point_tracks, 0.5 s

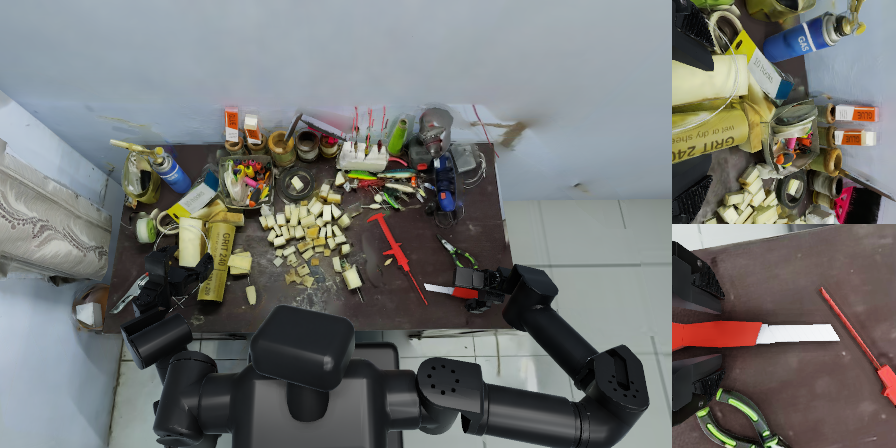R 404 212 1235, -14 29 95, 18 -93 31, 45. L -400 67 1144, 16 -58 80, 98 20 -5, 82. Camera 1257, 0 -31 -95
0: (488.7, 288.2, 1.122)
1: (468.2, 304.5, 1.225)
2: (469.8, 283.2, 1.245)
10: (173.5, 276.8, 1.048)
11: (211.4, 251.6, 1.142)
12: (176.4, 244.1, 1.147)

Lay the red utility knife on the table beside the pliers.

0: (498.0, 284.2, 1.058)
1: (475.6, 301.7, 1.162)
2: (477.2, 279.3, 1.182)
